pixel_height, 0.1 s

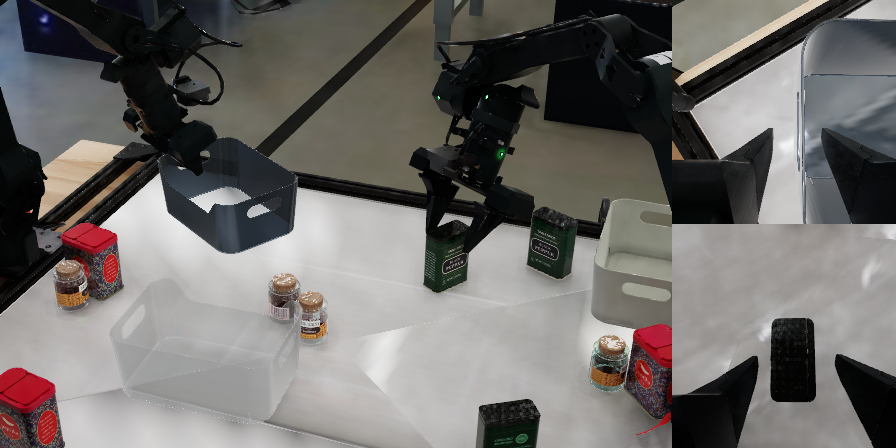R 150 692 1174, -35 89 -30, -62 2 78, 63. L -223 705 1404, 33 93 19, 61 -5 -79, 38. Camera 762, 0 50 87, 100 0 0

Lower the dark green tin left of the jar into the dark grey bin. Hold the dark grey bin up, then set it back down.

R448241061499500500499 L192171045500500500500
